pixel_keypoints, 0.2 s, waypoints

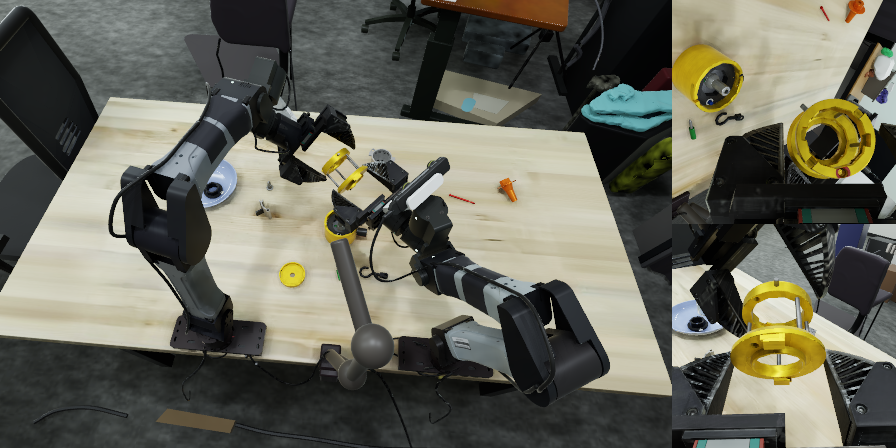R 35 -94 783, -68 -63 38, 73 -64 24, 84. L -5 -141 791, 76 29 58, 62 -60 -50, 93. Camera 846, 2 -50 -87

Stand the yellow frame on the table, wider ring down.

R557486500506448506526422494 L453370495517377492482434496
